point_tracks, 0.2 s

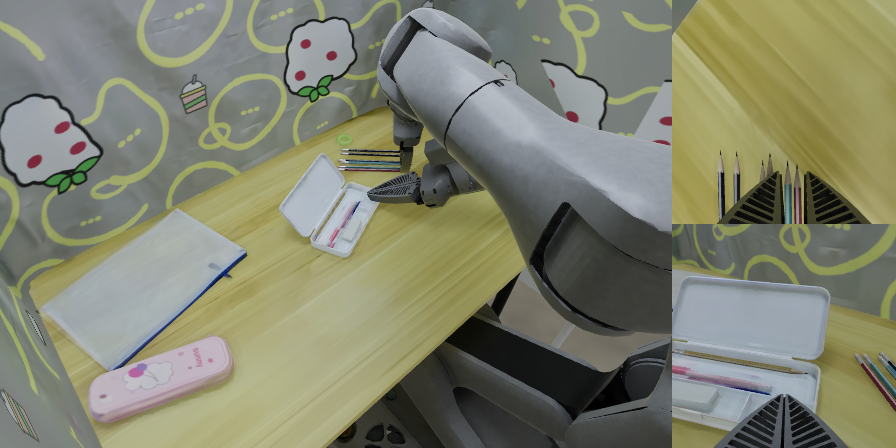R 84 -64 1018, -87 17 46, 22 -72 66, 0. L 161 -139 1094, 4 53 85, -5 85 -53, 18. Camera 722, 1 -68 -73
0: (426.5, 183.6, 0.962)
1: (373.3, 198.0, 1.011)
2: (374.8, 191.9, 1.025)
10: (409.2, 129.2, 0.992)
11: (404.6, 171.2, 1.084)
12: (404.1, 158.8, 1.104)

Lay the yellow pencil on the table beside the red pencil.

0: (427.1, 184.7, 0.964)
1: (374.0, 199.3, 1.013)
2: (375.5, 193.2, 1.026)
10: (410.2, 121.1, 0.977)
11: (405.5, 164.4, 1.069)
12: (405.0, 152.0, 1.089)
